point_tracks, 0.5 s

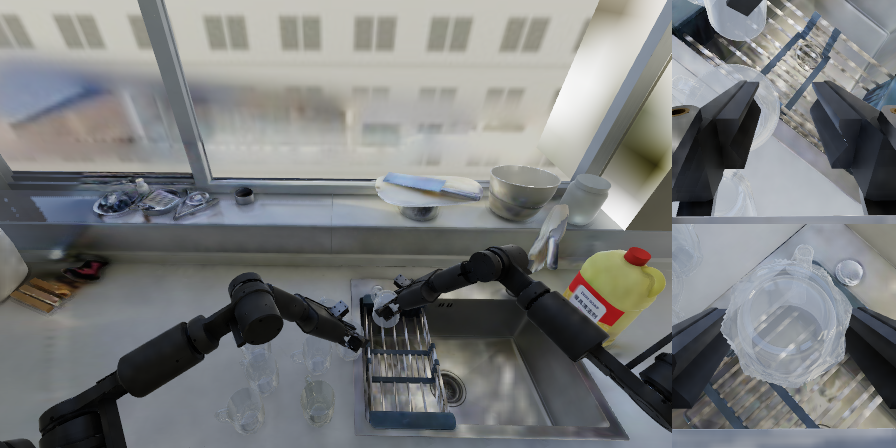R 142 217 874, -40 41 82, 69 -45 56, 68. L 47 263 753, 57 46 68, 58 36 -73, 34. Base. Camera 805, 0 -78 -63
0: (414.1, 293.4, 0.776)
1: (377.9, 313.3, 0.850)
2: (397.3, 294.3, 0.899)
10: (326.0, 322.9, 0.671)
11: (363.3, 342.9, 0.734)
12: (349.1, 328.8, 0.773)
base: (0.000, 0.000, 0.000)

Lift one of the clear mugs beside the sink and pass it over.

0: (413.5, 295.3, 0.780)
1: (382.1, 310.4, 0.866)
2: (392.6, 300.1, 0.892)
10: (332.1, 323.1, 0.669)
11: (364.7, 344.8, 0.737)
12: (349.9, 329.3, 0.775)
